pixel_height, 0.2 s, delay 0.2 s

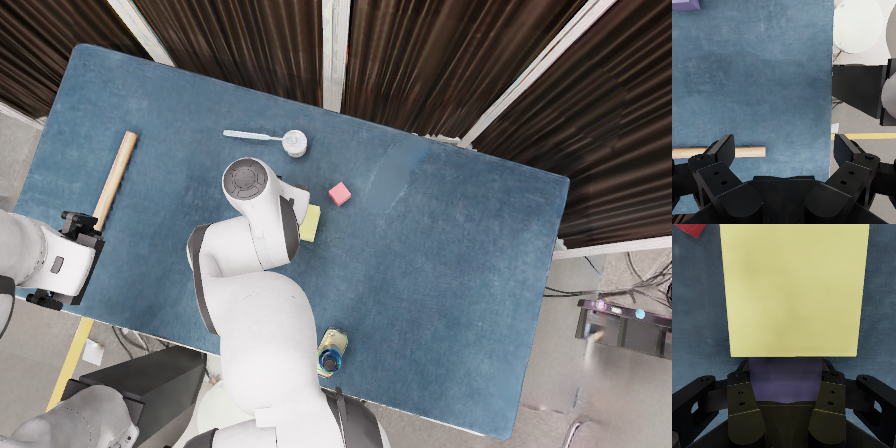R -138 1078 173, 0 100 0, -23 0 -97, 44. L -403 806 47, -2 100 -3, -31 -4 -95, 85. Camera 1107, 0 99 14, 100 0 0

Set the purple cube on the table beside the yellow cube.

R272213035500500500528
